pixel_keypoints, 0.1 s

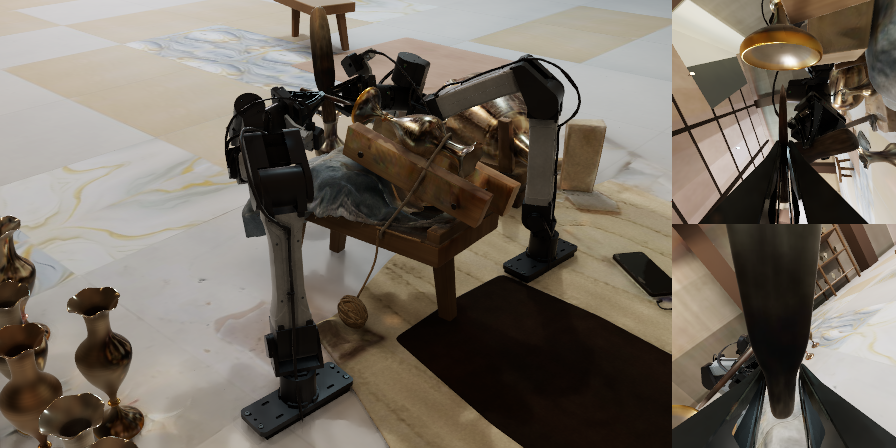R -13 -276 1503, -91 3 -42, -40 19 90, 37. L -36 -252 1411, 81 -46 36, 3 64 77, 9. Camera 851, 0 -88 -47

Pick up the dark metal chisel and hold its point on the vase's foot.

R543312500495306511492311489 L432352503483322501482310506
